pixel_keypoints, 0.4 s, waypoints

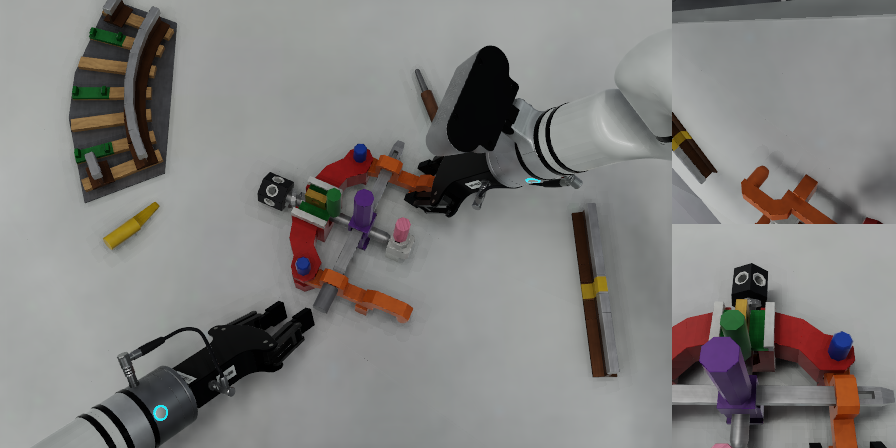R 95 -44 822, -45 12 88, 39 -86 32, 33. L -48 93 756, 65 -39 65, -73 -10 67, 32. Camera 790, 0 -35 -93

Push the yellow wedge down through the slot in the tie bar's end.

R671401479588471481607401483 L279620451348555482392584495
